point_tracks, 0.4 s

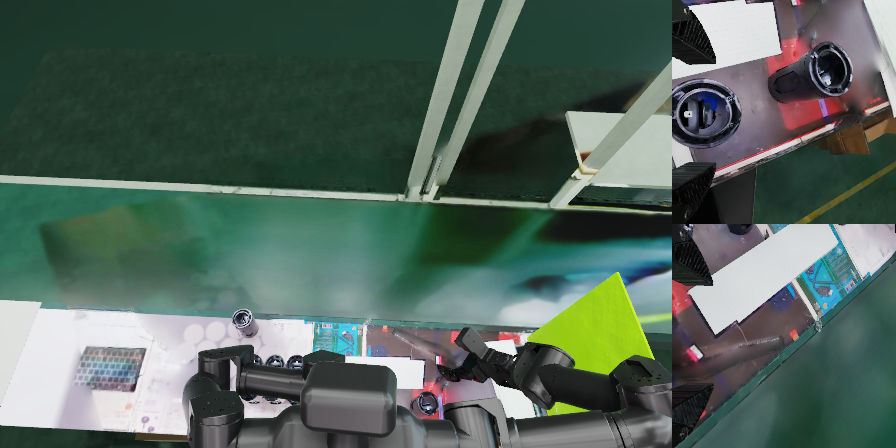R 333 389 1244, -39 12 91, 65 -67 37, 85. L 121 530 1244, 46 56 68, -34 83 -45, 86. Camera 1489, 1 -48 -88
0: (476.7, 362.7, 1.135)
1: (438.6, 369.5, 1.225)
2: (458.1, 341.8, 1.264)
10: (359.6, 391.1, 1.162)
11: (371.6, 421.5, 1.220)
12: (382.1, 385.1, 1.268)

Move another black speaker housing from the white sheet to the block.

0: (476.7, 362.7, 1.135)
1: (438.6, 369.6, 1.225)
2: (458.2, 341.7, 1.264)
10: (358.9, 391.9, 1.181)
11: (370.6, 421.8, 1.239)
12: (380.9, 386.0, 1.287)
